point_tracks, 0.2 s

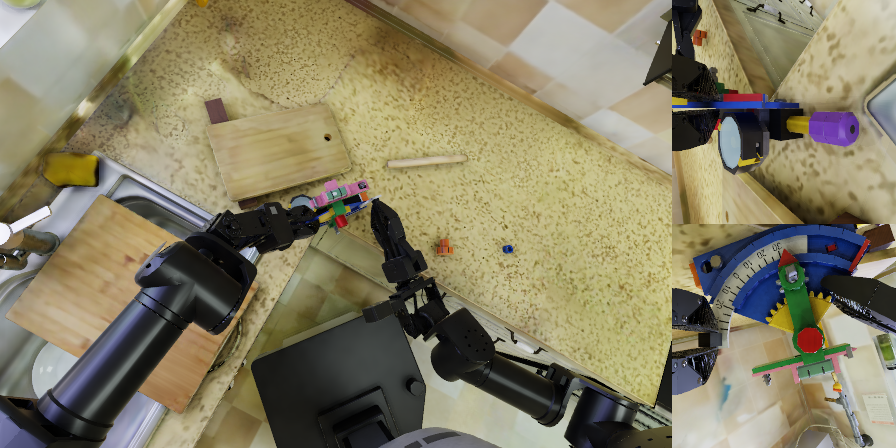R 92 -36 742, -38 -92 11, 42 -28 -86, 14. L -45 -9 732, 54 -12 83, -38 -92 12, 6. Camera 799, 14 -19 -97
0: (400.5, 258.8, 0.728)
1: (374.2, 210.0, 0.756)
2: (382.3, 205.0, 0.727)
10: (276.8, 226.9, 0.632)
11: (312.7, 214.4, 0.734)
12: (317.2, 225.5, 0.731)

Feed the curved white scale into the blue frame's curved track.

0: (397.0, 259.7, 0.735)
1: (372.2, 210.5, 0.757)
2: (377.6, 207.3, 0.741)
10: (277.5, 227.6, 0.633)
11: (313.9, 216.9, 0.734)
12: (317.3, 225.4, 0.732)
